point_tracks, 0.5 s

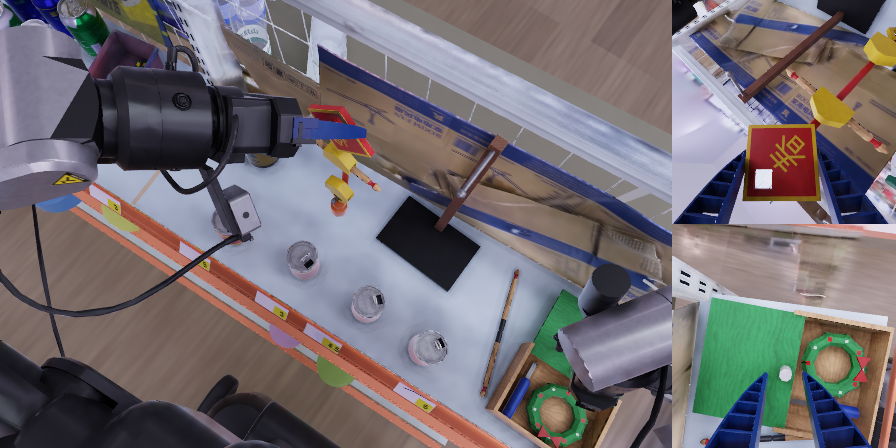R 376 220 725, 32 39 86, -39 88 -26, 35. L 2 -106 533, 84 -7 54, -54 -23 81, 65. Camera 843, 0 -29 -96
0: (599.7, 358.8, 0.621)
1: (592.4, 353.8, 0.732)
2: (582.9, 389.2, 0.718)
10: (233.0, 122.6, 0.469)
11: (317.8, 124.8, 0.568)
12: (359.7, 129.9, 0.499)

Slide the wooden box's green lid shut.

0: (593.4, 359.3, 0.634)
1: (586.7, 354.3, 0.745)
2: (577.4, 389.3, 0.730)
10: (233.0, 122.6, 0.469)
11: (326.8, 125.7, 0.551)
12: (348.6, 128.4, 0.515)
